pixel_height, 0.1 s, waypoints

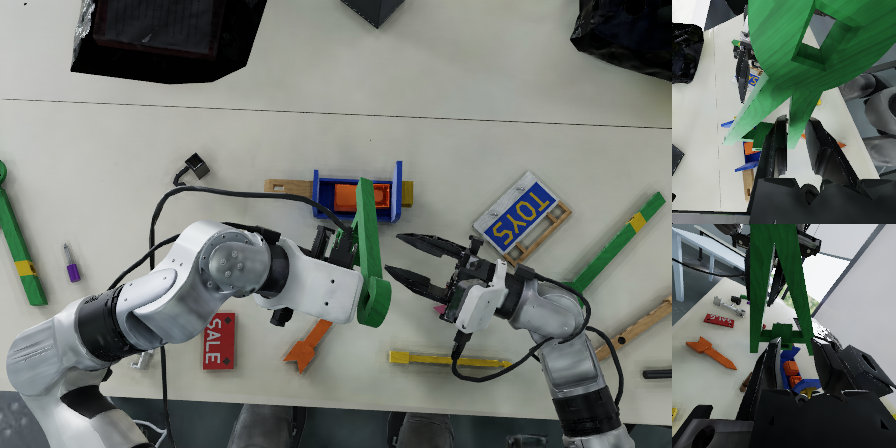R 70 682 131, -92 3 38, 31 -50 81, 32. L 19 659 90, 70 71 -6, -29 21 -93, 16. Camera 834, 0 97 24, 100 0 0

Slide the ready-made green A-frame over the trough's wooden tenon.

R400244170534505501500 L357292178500501498484
